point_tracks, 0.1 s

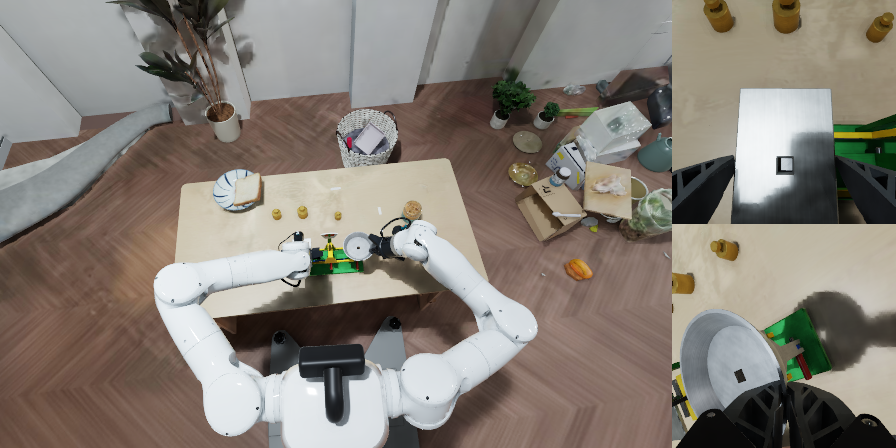R 126 99 1220, -45 19 87, 78 56 28, 3. L -122 105 1242, -3 1 100, 100 -6 3, 68. Camera 1289, 0 -44 -90
0: (391.9, 248.0, 1.115)
1: (369.4, 250.5, 1.216)
2: (374.3, 254.0, 1.223)
10: (299.6, 256.1, 1.122)
11: (314.3, 252.5, 1.243)
12: (289.7, 254.2, 1.240)

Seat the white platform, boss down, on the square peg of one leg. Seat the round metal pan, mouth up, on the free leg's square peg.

0: (392.0, 247.9, 1.115)
1: (369.7, 250.7, 1.217)
2: (374.0, 253.7, 1.222)
10: (300.5, 256.8, 1.129)
11: (314.5, 253.3, 1.250)
12: (291.6, 254.9, 1.248)
